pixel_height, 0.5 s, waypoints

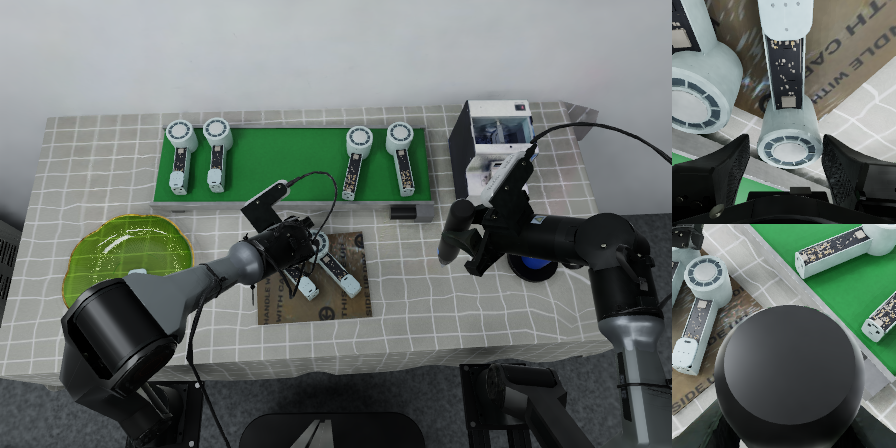R 194 613 251, -56 73 40, 59 1 81, 37. L -107 795 285, -22 92 32, -78 3 -62, 62. Camera 857, 1 92 38, 100 -1 0

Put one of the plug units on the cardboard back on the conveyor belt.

R457228244499499501463 L272245059502498505476
